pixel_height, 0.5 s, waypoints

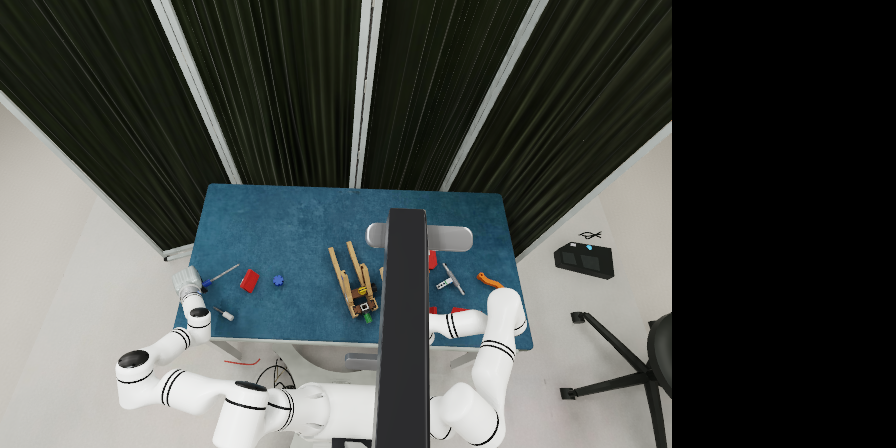R 235 1131 440, 10 99 5, -17 -3 99, 43, tips -9 71 133, -8 134 140, -15 90 84, -33 89 79, -52 94 76. L -445 1199 405, 21 98 5, -61 8 79, 19, tips -7 71 134, -5 114 140, 5 84 86, 23 85 82, 42 91 79. Camera 1268, 1 88 48, 100 -1 0

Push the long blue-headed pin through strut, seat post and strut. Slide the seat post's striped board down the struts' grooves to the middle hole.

R393244305519436488457i500500500r500500500 L249289117469517479481i500501500m500500500r500500500
